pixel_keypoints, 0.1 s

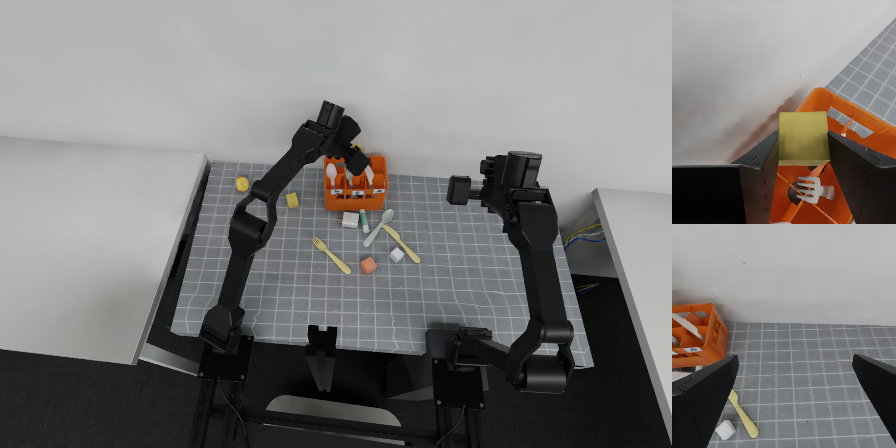R 343 -94 832, 3 -36 93, 100 5 -1, 86. L 53 -220 1043, 54 -8 84, 64 69 -34, 31. Camera 1009, 2 -48 -88

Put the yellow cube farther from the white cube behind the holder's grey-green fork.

R664463500620440500667443500 L496385504522398506513385503
